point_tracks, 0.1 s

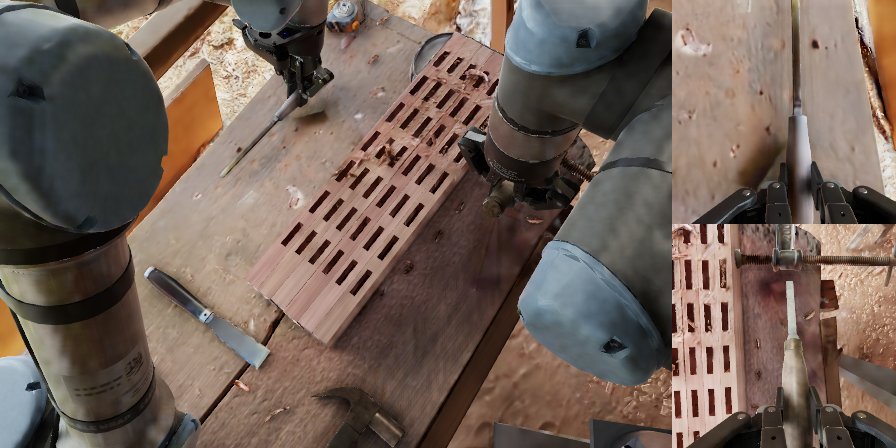R 211 -39 586, 19 31 93, 75 56 -34, 26. L -70 -232 858, -11 53 84, -75 -60 27, 23. Camera 751, -6 -34 -94
0: (523.1, 148.2, 0.475)
1: (490.1, 183.0, 0.594)
2: (522.3, 202.7, 0.579)
10: (300.6, 39.8, 0.757)
11: (288.9, 90.2, 0.864)
12: (306.1, 102.5, 0.852)

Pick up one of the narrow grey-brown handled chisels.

0: (460.9, 250.6, 0.570)
1: (467.9, 247.1, 0.683)
2: (479.7, 255.4, 0.676)
10: (300.6, 39.9, 0.757)
11: (293.4, 93.4, 0.861)
12: (301.5, 99.2, 0.855)
